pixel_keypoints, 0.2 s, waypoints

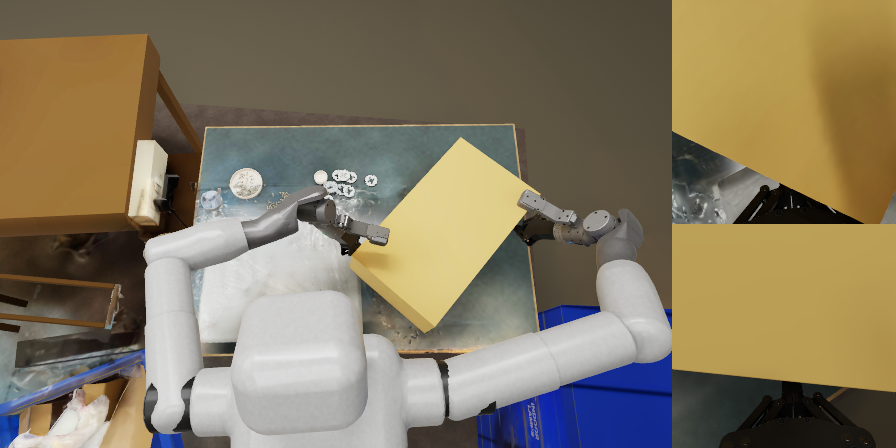R 497 15 1171, -36 0 93, 53 -83 21, 0. L 61 62 1174, 42 36 83, -23 93 -29, 0. Camera 1182, -1 -34 -94

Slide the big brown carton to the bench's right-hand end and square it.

R716505500678509500681500500 L506514494523543494525532494
